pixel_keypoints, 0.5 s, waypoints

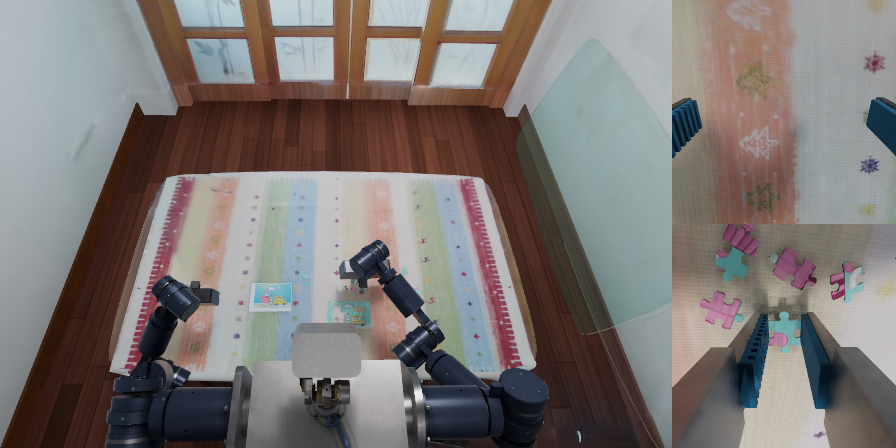R 73 205 1456, -19 42 89, -98 1 -21, 18. L -441 258 1317, 1 31 95, 100 2 -2, 92. Camera 1357, 1 -55 -84

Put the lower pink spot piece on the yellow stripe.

R528569503523584502516585503 L355609500383617500353615500
